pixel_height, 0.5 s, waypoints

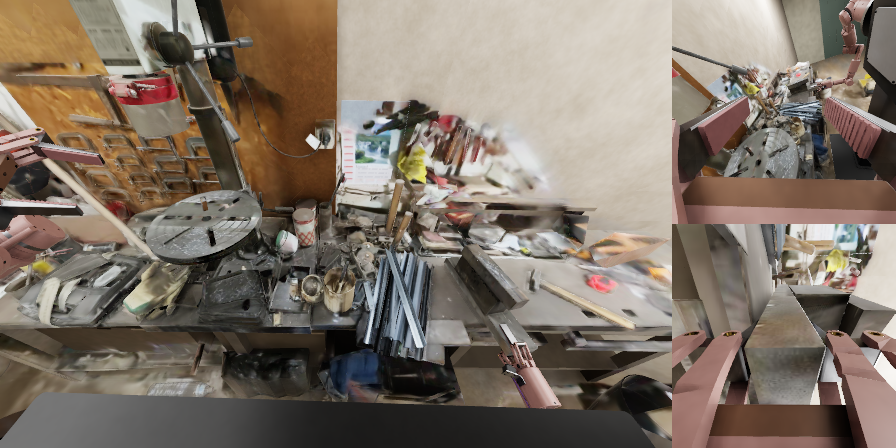R 519 713 314, -2 -1 100, 1 -100 -1, 33. L -340 170 279, 91 32 27, 14 37 -92, 80. Base. Head 0 41. Camera 758, 1 66 75, 100 -1 0

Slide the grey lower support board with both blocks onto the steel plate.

R500334032500500500467 L092183587500500500502 B500500500 E500499
